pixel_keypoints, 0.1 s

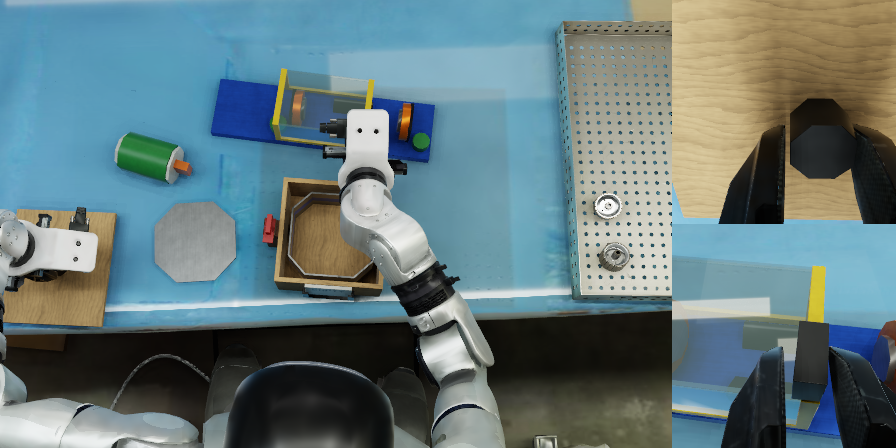R 35 -131 931, 0 -73 69, 100 0 0, 19. L -374 54 939, 3 24 97, -5 97 -24, 26. Camera 955, 0 -24 -97

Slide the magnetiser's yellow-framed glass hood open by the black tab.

R508442497490348496516346496 L174537502214577504215555498
